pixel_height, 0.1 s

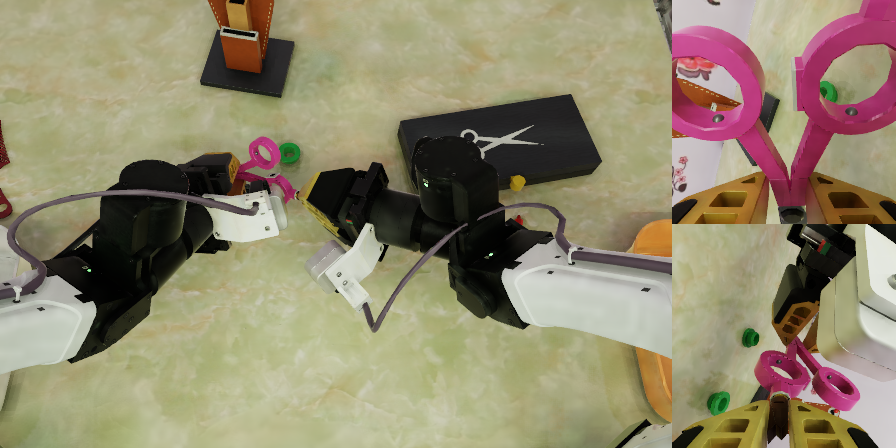R -6 583 304, -85 35 39, -34 -94 10, 9. L -98 604 343, 38 45 81, 24 80 -55, 18. Camera 707, 3 91 42, 100 -4 0

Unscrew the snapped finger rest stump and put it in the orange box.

R312196127501501500491 L233175103500500500482
